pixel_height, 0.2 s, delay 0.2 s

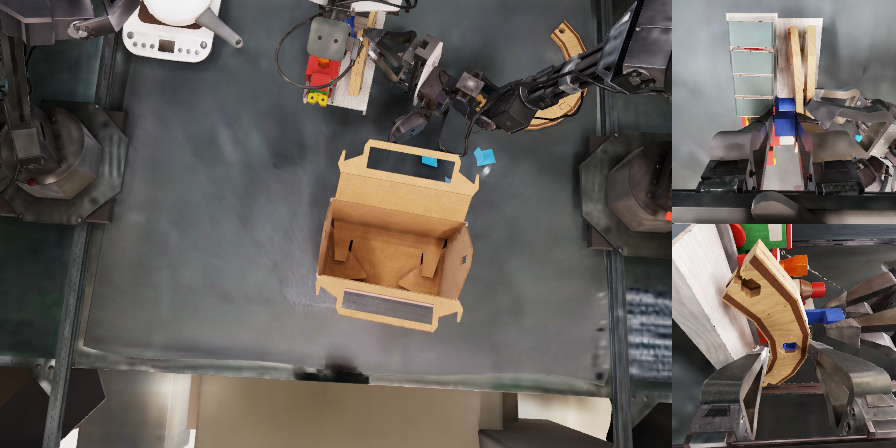R 60 817 451, -86 1 52, -1 -100 2, 34. L 25 771 453, 2 100 1, 98 -2 -20, 17. Camera 928, 1 98 20, 100 -1 0

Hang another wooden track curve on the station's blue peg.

R362040112500500500466 L348024157500500500483
